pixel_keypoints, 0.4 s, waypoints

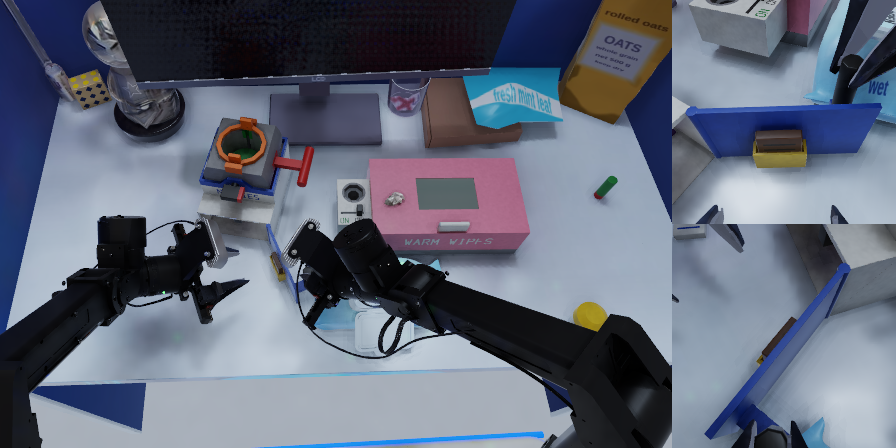R -45 78 828, -63 -1 77, 51 -75 41, 17. L -161 70 830, 79 -5 61, 38 83 -42, 53. Camera 851, 2 -46 -89

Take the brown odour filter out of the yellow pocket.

R522582500468581504476564496 L369574546444588544427530544
